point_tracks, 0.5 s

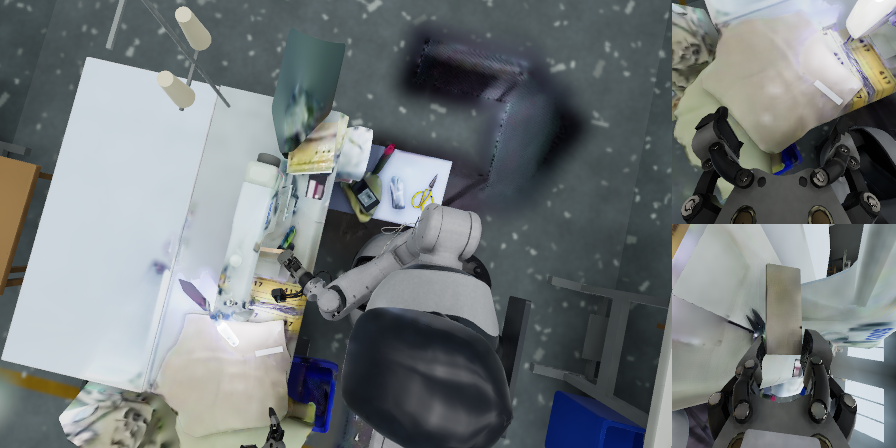R -185 121 1139, -69 -57 45, -11 -53 -84, 48. L -246 627 991, -65 -43 63, 58 -82 4, 121. Camera 1221, 0 -6 -100
0: (305.9, 279.4, 1.086)
1: (286.6, 261.7, 1.168)
2: (281.9, 253.4, 1.111)
10: (277.6, 459.4, 0.915)
11: (270.2, 406.1, 0.993)
12: (243.8, 444.1, 0.988)

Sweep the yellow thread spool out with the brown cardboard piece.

0: (306.0, 273.3, 1.107)
1: (285.7, 250.6, 1.160)
2: (283.5, 249.1, 1.138)
